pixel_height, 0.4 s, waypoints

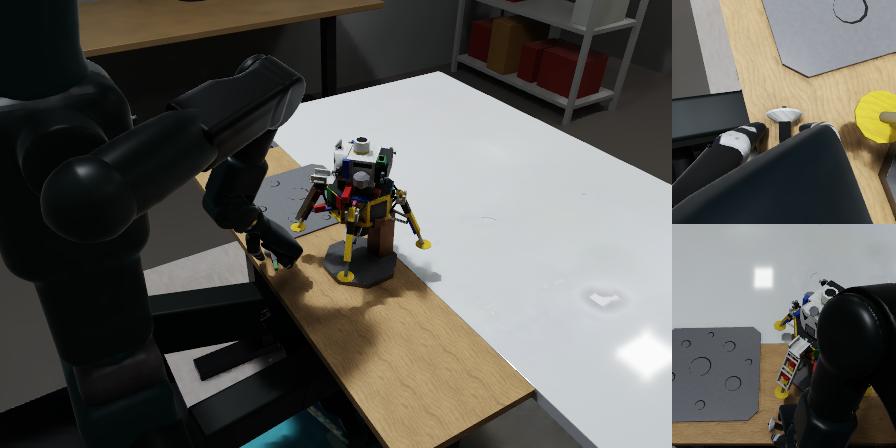R -136 734 903, -11 87 48, 97 -1 24, 32, tips -29 54 215, -22 102 208, -28 67 143, -46 80 131, -69 90 130. L -378 487 1029, 76 -65 4, 38 49 78, 68, tips 2 47 219, -3 132 213, 16 74 153, 34 84 140, 58 94 142. Camera 747, 0 58 81, 100 1 0

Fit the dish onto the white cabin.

R273257012500500500468t497512498i499493498m500500500 L151123260500500500505t500500500i500500500
